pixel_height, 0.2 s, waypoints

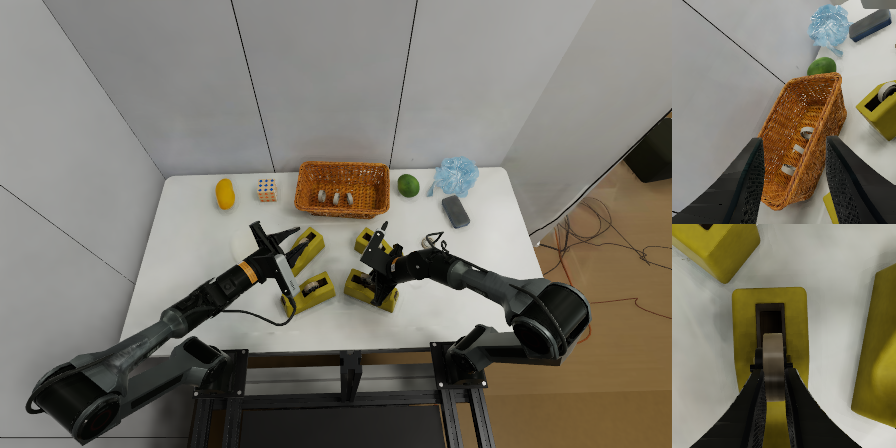R 82 860 356, -41 88 22, 41 -4 91, 10. L -99 703 388, 68 20 70, 43 67 -61, 35. Camera 974, -1 86 52, 100 2 0

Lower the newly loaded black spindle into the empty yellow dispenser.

R373278111499500499490 L297238272500500500499
